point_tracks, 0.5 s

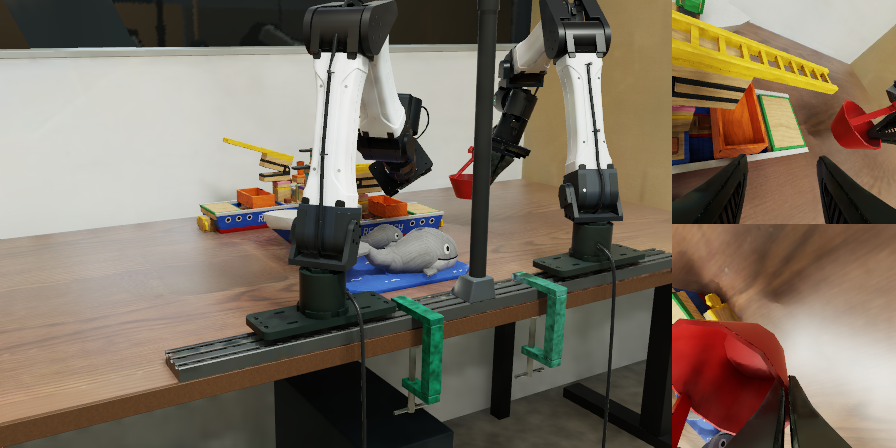R 328 -95 1496, -33 92 21, 94 33 4, 4. L 129 -94 1359, 13 14 98, 84 -55 -4, 45. Camera 379, 0 -97 -24
0: (511.1, 126.5, 1.471)
1: (484.1, 177.7, 1.496)
2: (494.6, 181.5, 1.497)
10: (399.6, 161.7, 1.241)
11: (416.4, 166.7, 1.358)
12: (388.3, 185.0, 1.360)

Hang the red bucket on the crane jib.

0: (482.9, 122.8, 1.472)
1: (455.7, 173.3, 1.501)
2: (464.3, 176.8, 1.501)
10: (405.4, 165.3, 1.255)
11: (425.7, 171.1, 1.368)
12: (394.4, 183.0, 1.376)
